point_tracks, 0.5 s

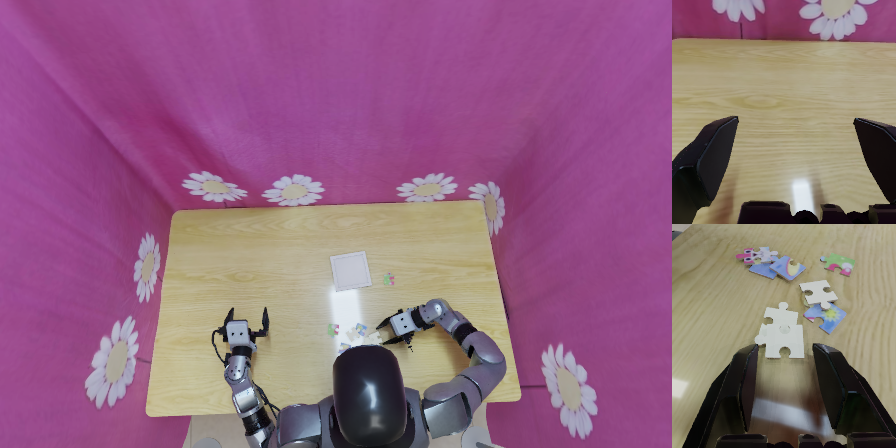R 131 308 1094, -78 49 38, -36 -86 37, 37. L -231 233 1046, 1 -75 66, 100 -1 -3, 82. Camera 1151, -1 -39 -92
0: (420.3, 317.4, 1.048)
1: (387.2, 344.7, 1.083)
2: (379.0, 325.0, 1.104)
10: (241.6, 355.1, 0.967)
11: (268.2, 311.3, 1.045)
12: (230.2, 311.4, 1.048)

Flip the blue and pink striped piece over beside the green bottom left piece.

0: (419.8, 318.0, 1.057)
1: (386.9, 344.9, 1.092)
2: (378.8, 325.7, 1.113)
10: (241.6, 355.0, 0.967)
11: (268.2, 311.2, 1.045)
12: (230.2, 311.4, 1.048)
